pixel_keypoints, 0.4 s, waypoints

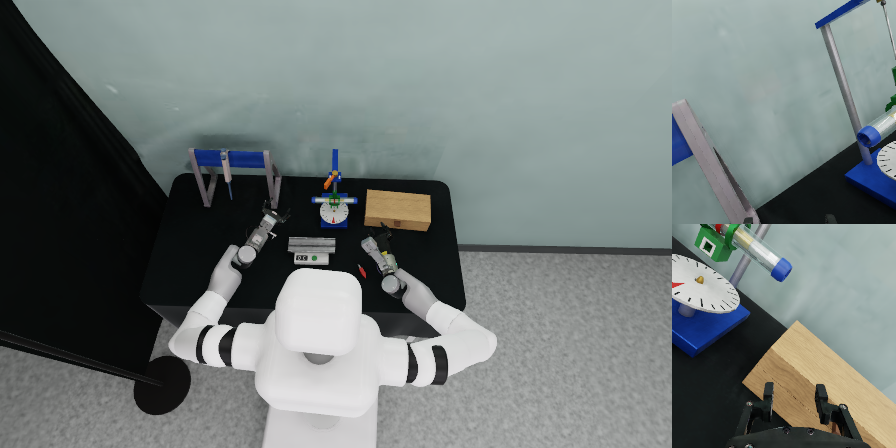R 160 19 1425, -16 -78 61, 81 -45 -36, 40. L -217 -67 1422, 38 -75 54, 84 52 13, 69. Camera 1333, 1 -49 -87

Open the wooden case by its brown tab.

R557547502546512503564509512
